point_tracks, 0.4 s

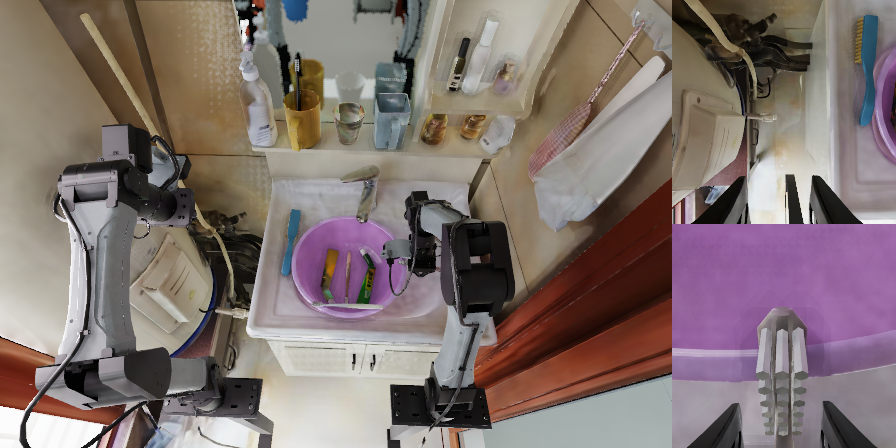R 230 119 959, 14 59 80, 11 -81 57, 39. L -302 -20 694, 2 13 99, 100 3 -2, 32. Camera 873, -1 -57 -82
0: (422.6, 244.0, 0.863)
1: (420.4, 277.3, 0.942)
2: (419.9, 258.3, 0.976)
10: (150.7, 202.3, 0.575)
11: (196.6, 214.3, 0.693)
12: (170.6, 213.6, 0.694)

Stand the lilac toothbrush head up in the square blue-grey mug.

0: (423.9, 242.8, 0.859)
1: (421.3, 270.5, 0.948)
2: (421.1, 262.3, 0.963)
10: (150.8, 202.2, 0.575)
11: (196.7, 214.2, 0.693)
12: (170.5, 213.5, 0.694)
